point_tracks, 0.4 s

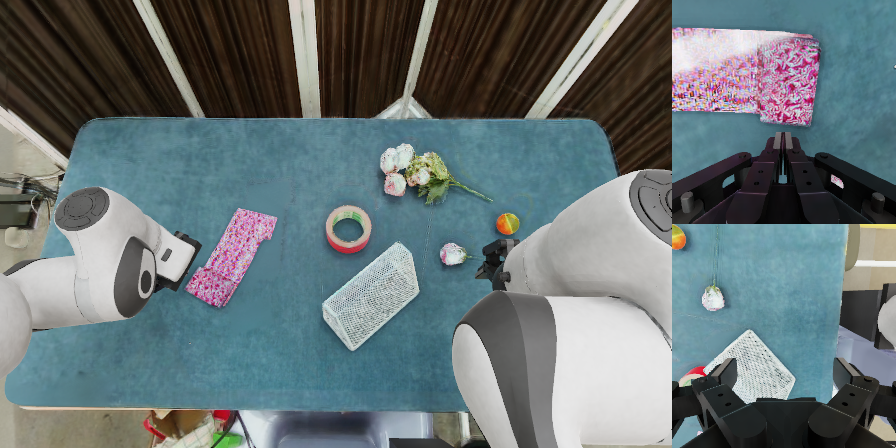R 212 117 542, -2 38 92, 0 92 -38, 85. L -324 95 808, 1 36 93, -39 86 -32, 1. Camera 851, 0 -35 -94
0: (528.9, 288.1, 0.431)
1: (482.4, 271.6, 0.562)
2: (493.9, 347.3, 0.521)
10: (154.4, 253.4, 0.696)
11: (177.7, 274.4, 0.804)
12: (183.0, 265.2, 0.811)

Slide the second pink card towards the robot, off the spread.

10: (157.3, 250.8, 0.677)
11: (180.0, 272.3, 0.786)
12: (185.1, 263.5, 0.792)
